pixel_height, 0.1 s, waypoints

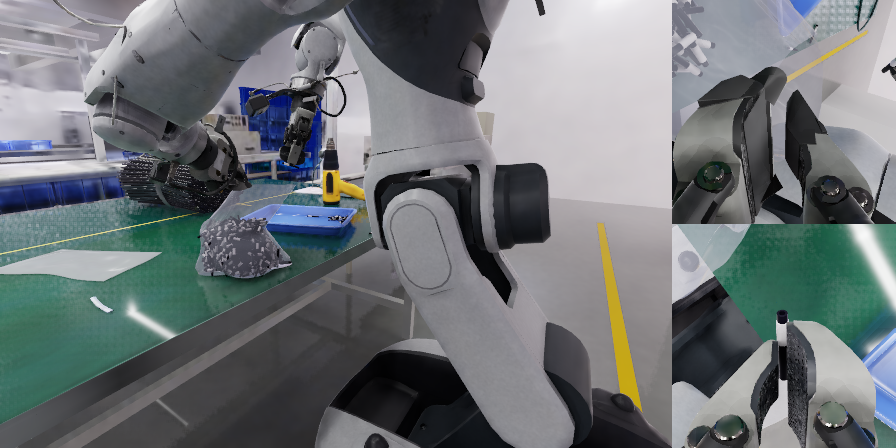R -99 64 767, -22 95 -23, -37 14 92, 3. L -185 91 655, 27 50 82, 17 -86 47, 0. Camera 273, 0 26 96, 100 0 0

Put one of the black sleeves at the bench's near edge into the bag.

R271164208489485509497 L240180183500500500500
